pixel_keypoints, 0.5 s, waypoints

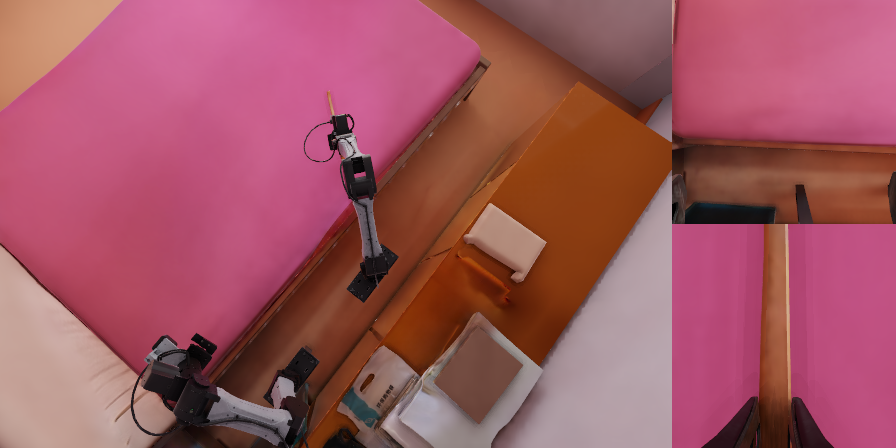R 13 -360 1595, -9 -26 96, 98 -20 4, 17. L -399 346 1003, -41 -12 91, 61 -77 18, 98. Camera 1728, 0 -19 -98

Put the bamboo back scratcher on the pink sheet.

R506379515501377514505376513
